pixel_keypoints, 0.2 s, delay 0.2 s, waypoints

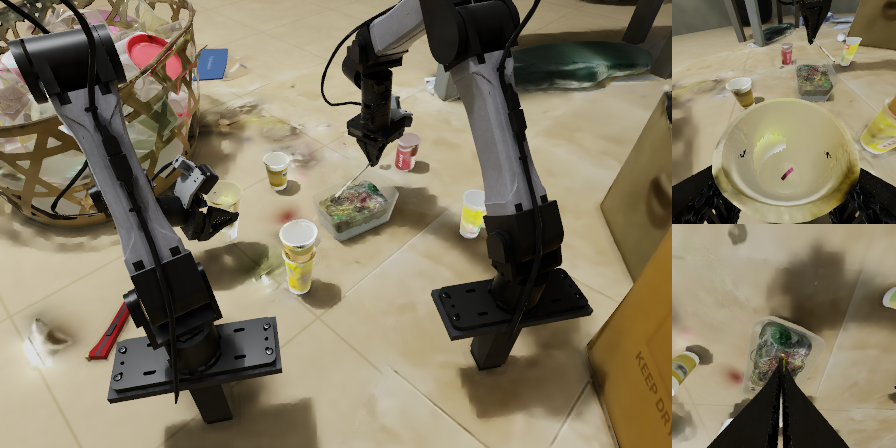R 81 -135 939, 3 73 69, 77 42 -48, 3. L -216 -32 863, 72 -10 68, 59 60 -54, 63. Camera 679, 0 -73 -69

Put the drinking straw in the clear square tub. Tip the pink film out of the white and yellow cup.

R538362540531431533536436537 L346461483410488504392450495
